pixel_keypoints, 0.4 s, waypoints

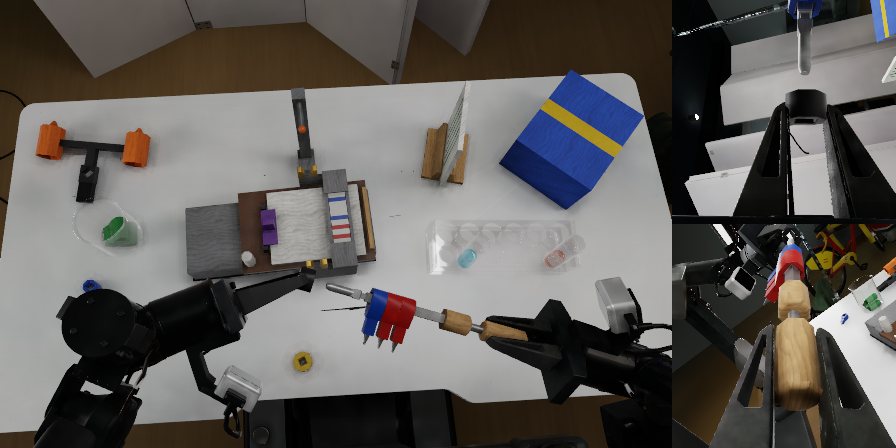R 174 117 563, -95 -29 -11, 9 -60 80, 22. L -42 59 541, 93 -33 15, -13 10 99, 23. Camera 895, 0 -30 -95

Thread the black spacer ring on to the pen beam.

R759704500661672516658651485 L361652503471590482473591524
